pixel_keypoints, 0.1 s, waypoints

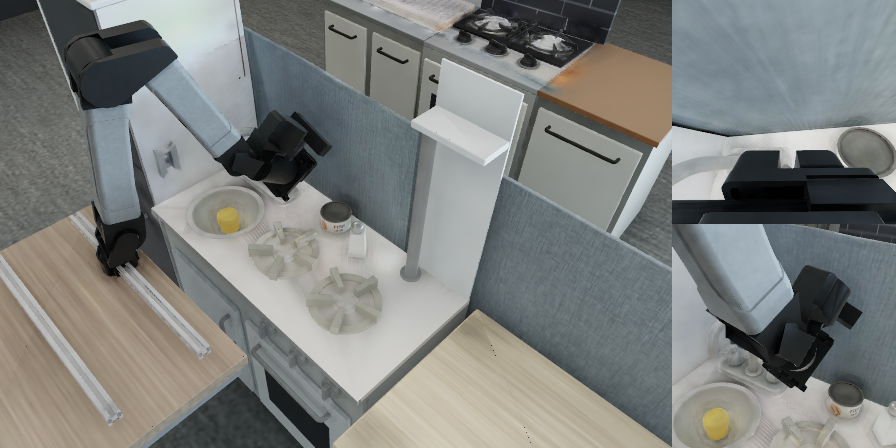R -96 -74 1144, 35 -1 94, 66 71 -24, 0. Camera 796, 0 -71 -70

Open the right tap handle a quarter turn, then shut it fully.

R425445502449447502456456502
